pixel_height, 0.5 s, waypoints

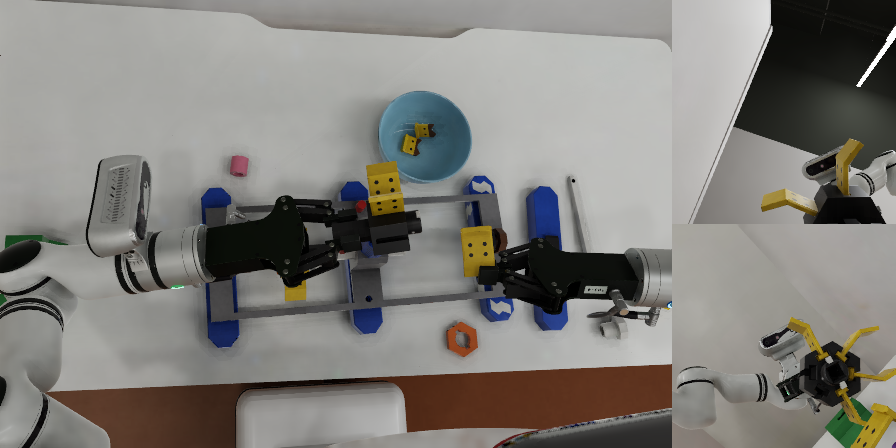R 248 548 90, -97 23 4, 19 64 74, 4. L 100 541 125, 94 -31 13, 2 -33 -94, 22. Camera 892, 16 96 23, 99 -17 0

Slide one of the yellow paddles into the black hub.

R462278357504493507496 L345231352500500500478
